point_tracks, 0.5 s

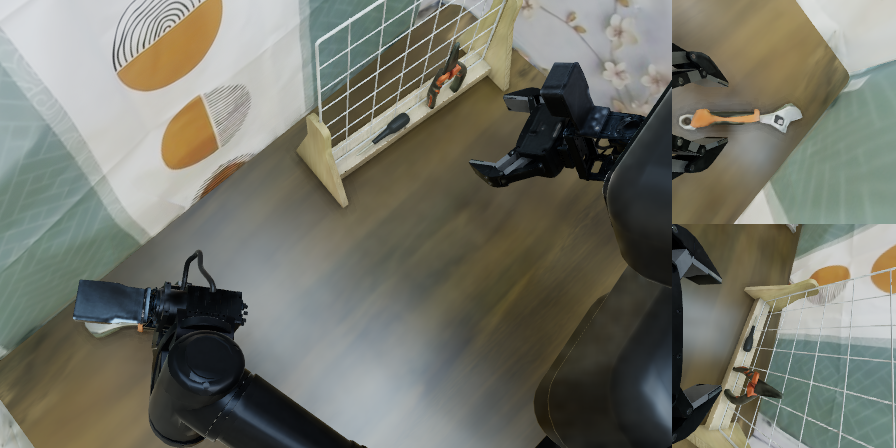R 204 -128 866, -73 -20 66, 48 -83 28, 107. L -239 144 871, -41 24 88, 8 -95 29, 61. Camera 944, 0 -32 -95
0: (563.6, 143.0, 0.787)
1: (461.9, 169.6, 0.848)
2: (499.3, 98.7, 0.884)
10: (183.4, 317.1, 0.765)
11: (172.3, 297.7, 0.883)
12: (162.9, 354.8, 0.860)

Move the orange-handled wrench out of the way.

10: (176.9, 305.0, 0.773)
11: (167.4, 290.6, 0.892)
12: (160.3, 346.0, 0.867)
